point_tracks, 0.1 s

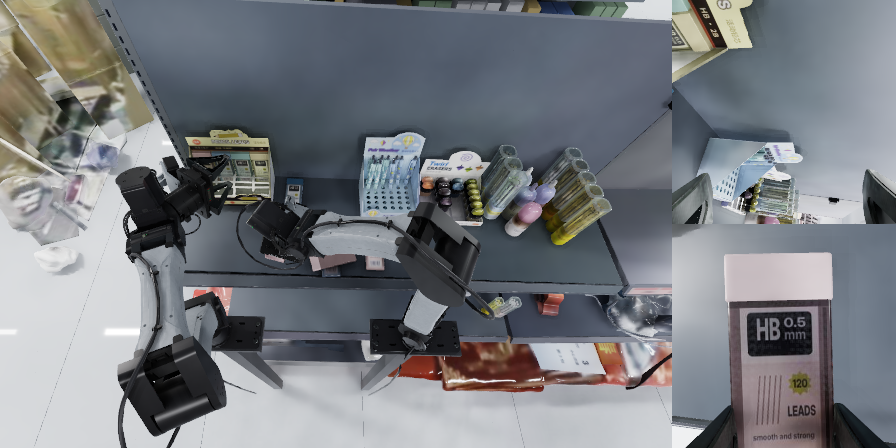R -141 51 850, -36 10 93, 90 28 32, 47. L -240 -109 748, 53 -60 60, 15 -63 -76, 75. Camera 844, 3 -50 -87
0: (289.8, 242.4, 0.739)
1: (264.9, 241.1, 0.839)
2: (291.1, 248.3, 0.861)
10: (179.7, 205.1, 0.676)
11: (222.2, 156.2, 0.712)
12: (226.2, 188.9, 0.784)

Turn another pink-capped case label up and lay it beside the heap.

0: (284.0, 251.5, 0.752)
1: (274.7, 249.7, 0.869)
2: (297.5, 251.2, 0.874)
10: (179.0, 204.4, 0.673)
11: (222.5, 156.0, 0.709)
12: (226.8, 189.5, 0.781)
